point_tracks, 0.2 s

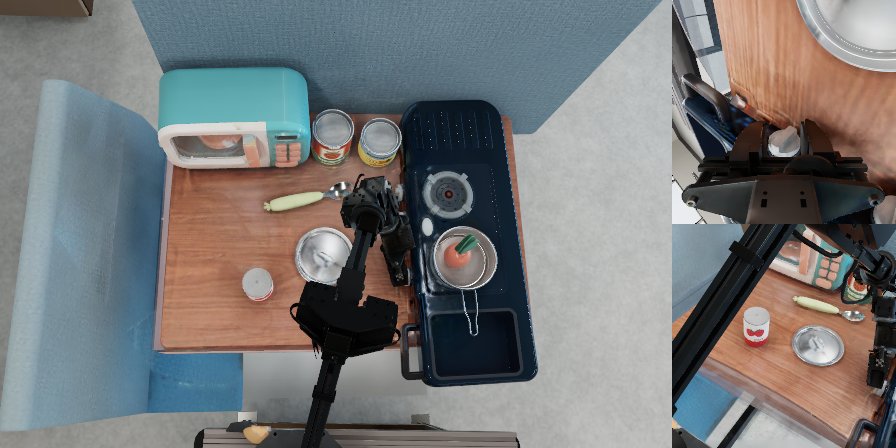R 98 76 905, 27 79 55, -8 -55 83, 27. Camera 911, 6 -26 -96
0: (380.3, 211.4, 0.840)
1: (400.5, 281.7, 0.886)
2: (395.4, 263.2, 0.925)

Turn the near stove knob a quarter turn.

0: (381.7, 218.6, 0.828)
1: (398.1, 278.1, 0.898)
2: (396.1, 269.1, 0.913)
